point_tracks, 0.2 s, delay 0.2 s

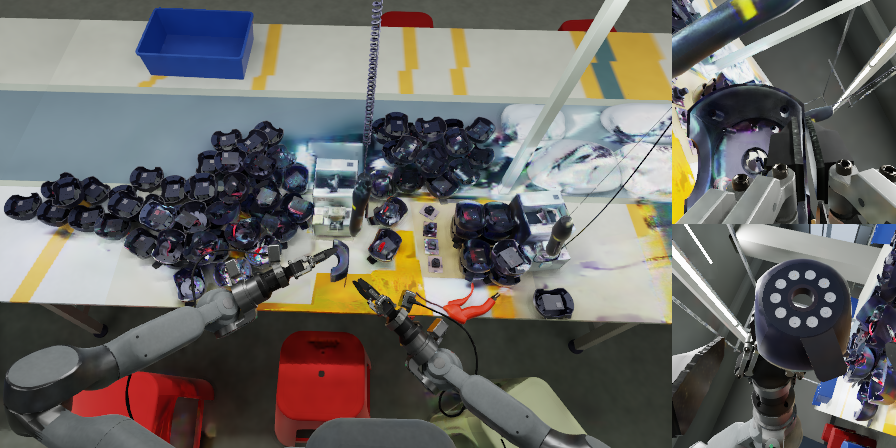R 47 136 1044, -72 -69 5, -8 16 98, 100. L -6 64 1018, 90 -42 14, 7 -17 -98, 5. Camera 1148, 0 -49 -87
0: (391.8, 315.1, 1.038)
1: (358.8, 279.4, 0.985)
2: (352.6, 281.1, 1.103)
10: (286.9, 273.4, 1.001)
11: (333.8, 250.8, 1.005)
12: (333.1, 251.9, 1.030)

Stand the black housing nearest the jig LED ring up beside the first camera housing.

0: (391.9, 314.8, 1.038)
1: (358.9, 279.1, 0.985)
2: (352.8, 280.7, 1.103)
10: (286.5, 272.9, 1.000)
11: (333.4, 250.1, 1.006)
12: (332.8, 251.0, 1.026)
